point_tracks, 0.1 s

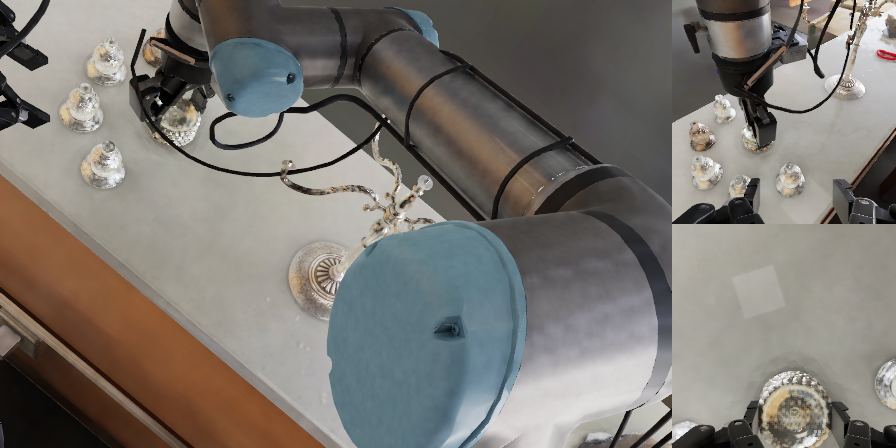R -198 -136 959, -36 42 83, -74 41 -53, 61. L -293 -131 763, 40 29 87, 17 91 -38, 63. Camera 847, 36 -42 -83
0: (194.9, 54.7, 0.860)
1: (202.1, 102.7, 0.981)
2: (146.0, 124.8, 0.938)
10: (-68.4, 27.4, 0.658)
11: (36.9, 126.4, 0.747)
12: (34.6, 55.1, 0.778)

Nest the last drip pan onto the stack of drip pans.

0: (195.8, 51.9, 0.855)
1: (208.7, 98.2, 0.981)
2: (140.3, 125.0, 0.929)
10: (-68.4, 27.4, 0.658)
11: (36.8, 126.2, 0.747)
12: (34.6, 55.2, 0.778)
